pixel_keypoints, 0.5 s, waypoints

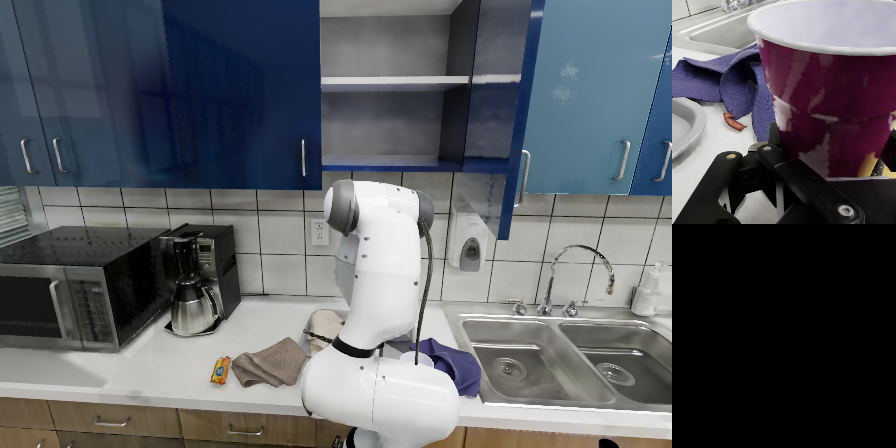R 226 457 966, 86 14 50, 45 27 -85, 69. Camera 781, 0 -96 -29

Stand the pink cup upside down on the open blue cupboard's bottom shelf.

R548716484571696489593728480
